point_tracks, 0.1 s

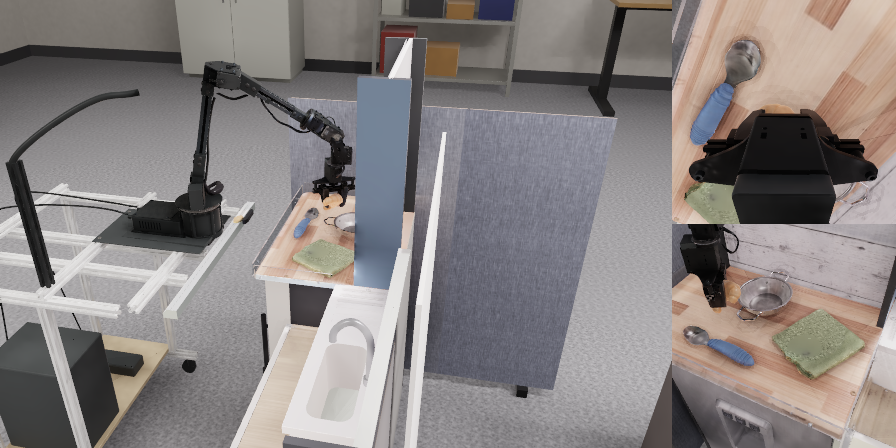R -6 -53 1367, -4 88 47, 95 -12 29, 32. Camera 660, 0 -88 -48
0: (335.6, 152.6, 1.310)
1: (322.8, 202.5, 1.360)
2: (344.2, 200.1, 1.375)

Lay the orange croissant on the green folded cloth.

0: (335.7, 143.6, 1.299)
1: (331.0, 193.5, 1.354)
2: (339.3, 192.4, 1.359)
